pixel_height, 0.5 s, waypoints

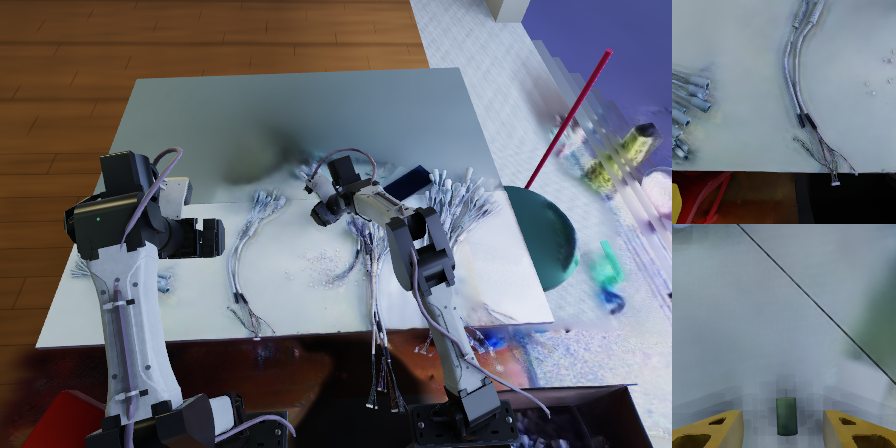R -46 894 659, -47 80 37, 63 1 78, 34. L -270 591 371, -3 89 46, 100 1 5, 94. Camera 908, -1 82 57, 100 1 0

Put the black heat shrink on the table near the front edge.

R323214007500501500499 L184241317
